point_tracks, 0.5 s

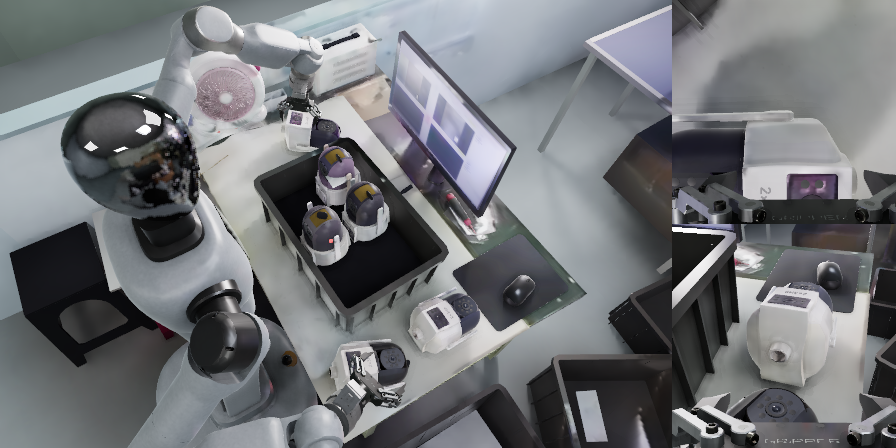R 130 347 1152, 57 -19 80, 70 62 -35, 102. L -131 -339 1635, -14 51 85, -98 -16 -6, 101. Camera 1346, 0 -52 -85
0: (363.6, 390.7, 1.057)
1: (371.2, 349.4, 1.174)
2: (408.7, 385.8, 1.131)
10: (300.5, 99.7, 1.533)
11: (280.4, 122.3, 1.631)
12: (315.4, 128.4, 1.639)

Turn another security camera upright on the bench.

10: (300.7, 99.7, 1.534)
11: (287.9, 123.6, 1.633)
12: (308.3, 127.2, 1.638)
